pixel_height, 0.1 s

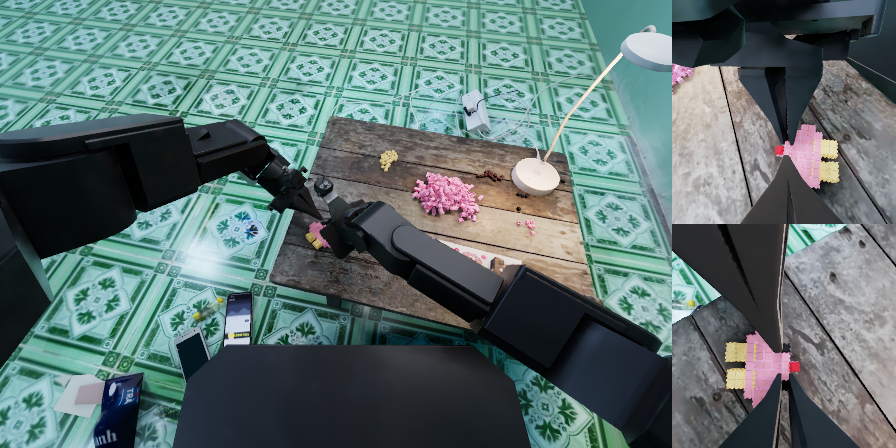R -8 545 297, -39 83 41, 74 1 68, 5. L -40 527 321, 73 53 -43, -59 16 -79, 0. Base. Camera 570, 0 87 50, 100 0 0

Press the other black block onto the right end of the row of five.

R334232020499501499496 L317217041500500500500 B500500500
